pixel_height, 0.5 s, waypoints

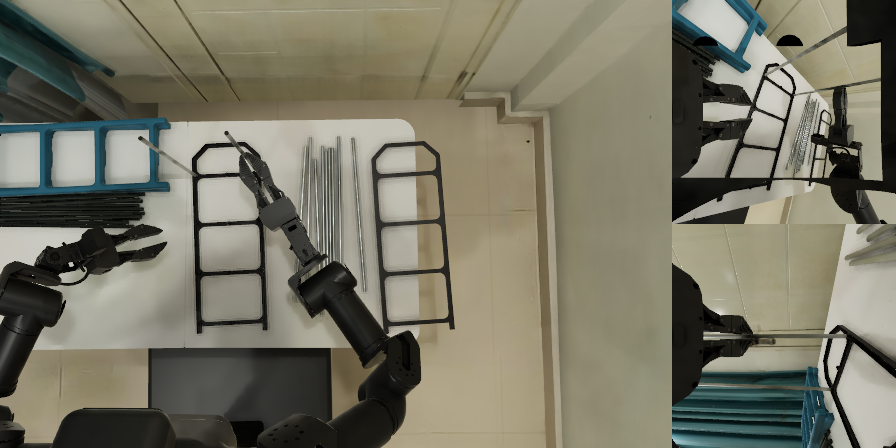R -203 1215 251, -51 -1 86, -86 0 -51, 8. L -430 1304 75, 65 71 28, 39 0 -92, 26. Camera 1434, 0 100 9, 100 0 0

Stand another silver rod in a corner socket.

R248160210500500500492 L158239130500500500501
